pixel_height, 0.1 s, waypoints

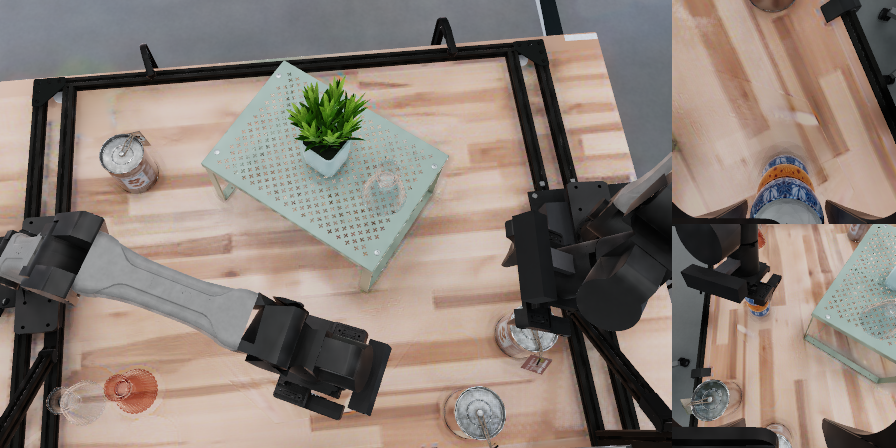R 231 742 161, -65 76 -1, 0 1 100, 74. L -40 913 87, 28 95 -11, -33 -1 -94, 74. Camera 993, 0 95 33, 100 0 0

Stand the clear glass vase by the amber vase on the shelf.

R515292250500500500500 L291357132499500499500
